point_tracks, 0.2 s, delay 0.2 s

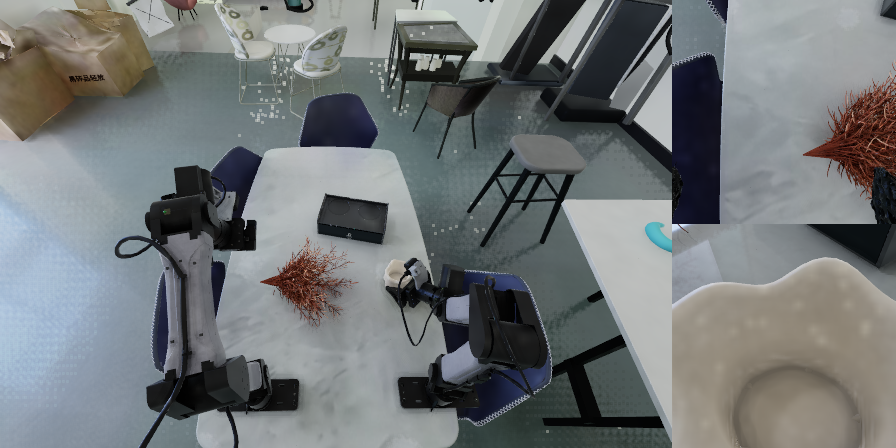R 201 183 910, -61 -17 78, 74 -48 47, 93. L -244 38 661, -4 19 98, 100 -3 4, 94. Camera 843, 2 -64 -77
0: (430.7, 294.5, 0.817)
1: (387.0, 291.2, 0.883)
2: (409.3, 271.1, 0.937)
10: (211.5, 231.5, 0.543)
11: (256.4, 239.3, 0.664)
12: (207.0, 240.8, 0.659)

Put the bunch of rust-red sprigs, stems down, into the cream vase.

0: (438.4, 300.7, 0.793)
1: (392.1, 298.8, 0.853)
2: (413.1, 276.4, 0.911)
10: (211.5, 231.5, 0.543)
11: (256.4, 239.3, 0.663)
12: (207.0, 240.8, 0.658)
